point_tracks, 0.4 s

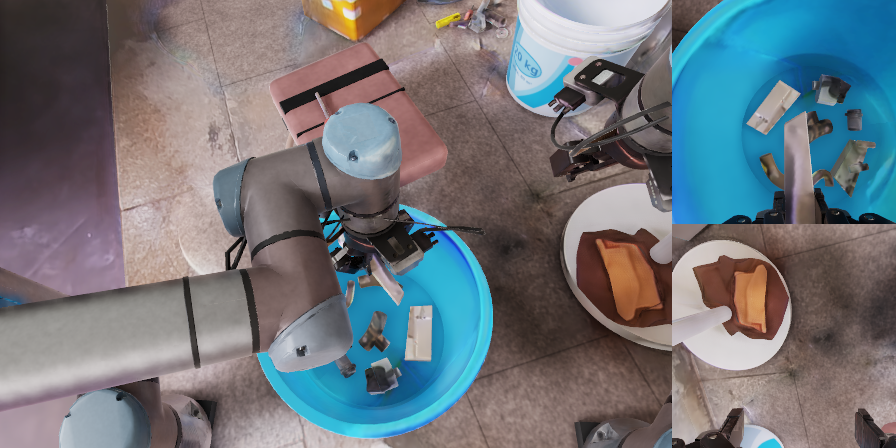R 353 -77 589, 24 15 96, -96 18 21, 87. L 59 58 708, 11 46 88, -85 50 -16, 25. Camera 874, -11 -46 -88
0: (643.0, 134.0, 0.474)
1: (650.3, 156.9, 0.578)
2: (561.3, 173.8, 0.600)
10: (370.2, 226.3, 0.603)
11: (361.4, 268.4, 0.705)
12: (385.0, 253.8, 0.712)

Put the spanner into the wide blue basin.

10: (373.7, 260.3, 0.708)
11: (371.3, 289.1, 0.812)
12: (380.5, 283.3, 0.815)
